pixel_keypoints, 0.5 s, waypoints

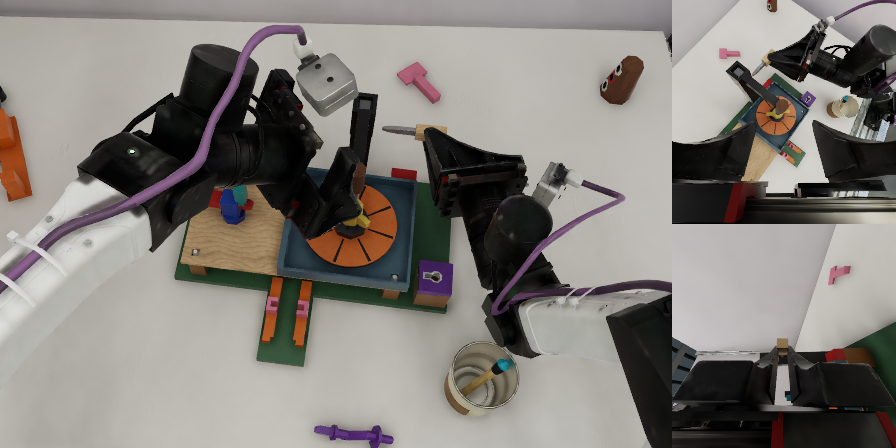R 124 -102 848, -15 -86 48, -2 49 87, 15. L -7 -50 741, 75 -10 65, 53 69 -50, 91. Camera 863, 4 -44 -90

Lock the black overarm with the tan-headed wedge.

R625497489604358491601372476 L400440500523484499467379502
